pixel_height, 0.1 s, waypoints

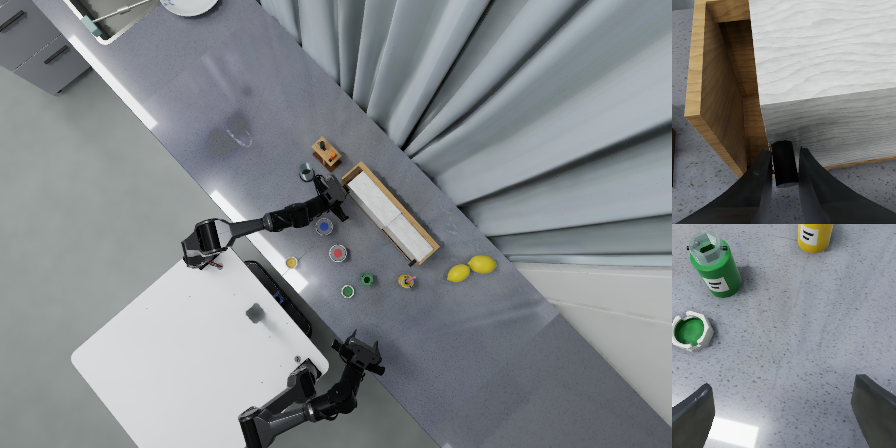R 88 1158 -245, 33 74 58, 87 0 -49, 69. L 28 1219 229, 63 64 43, 57 -1 -82, 14. Camera 1299, 0 100 10, 100 0 0

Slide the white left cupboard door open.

R364339140500499500501 L351201077500503502486
